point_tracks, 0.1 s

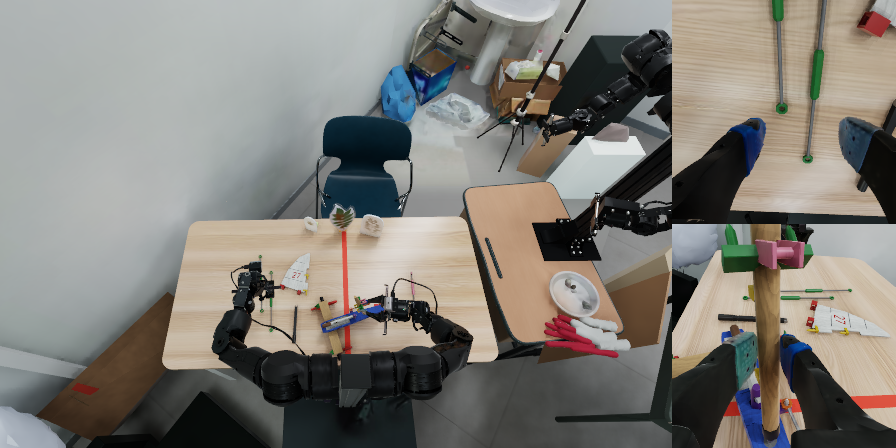R 85 280 1191, -99 -6 10, 10 -90 42, 13. L -271 257 1274, -2 40 91, 99 -9 6, 49. Camera 1329, 1 -50 -87
0: (396.9, 309.8, 1.179)
1: (360.7, 311.8, 1.184)
2: (361.3, 302.0, 1.198)
10: (254.6, 287.2, 1.164)
11: (270.6, 294.2, 1.276)
12: (251.4, 296.1, 1.272)

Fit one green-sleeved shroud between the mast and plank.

0: (396.8, 309.8, 1.182)
1: (360.8, 310.1, 1.189)
2: (361.1, 304.2, 1.198)
10: (254.6, 287.1, 1.164)
11: (270.6, 294.2, 1.276)
12: (251.4, 296.1, 1.272)
